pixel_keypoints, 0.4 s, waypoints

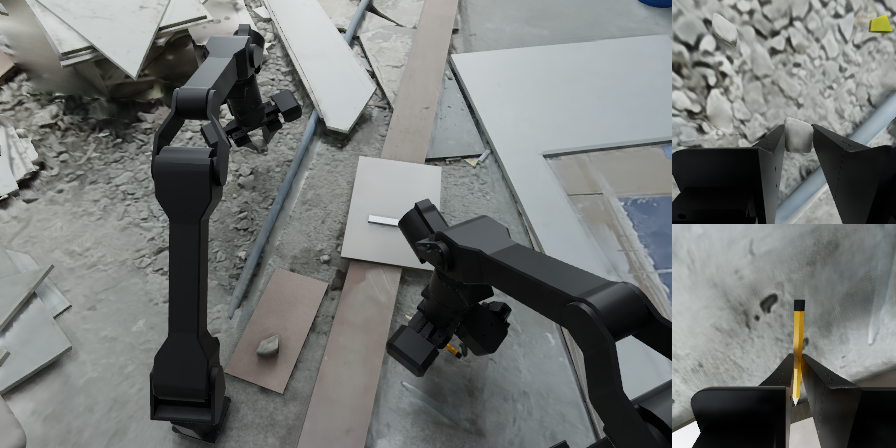R 149 167 721, 0 59 81, -66 61 -44, 5. L -156 -163 952, 2 41 91, 88 -45 18, 20. Camera 716, 0 -59 -81

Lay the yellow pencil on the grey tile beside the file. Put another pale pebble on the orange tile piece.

R616590452604641457596657460 L411320492430372493415381494
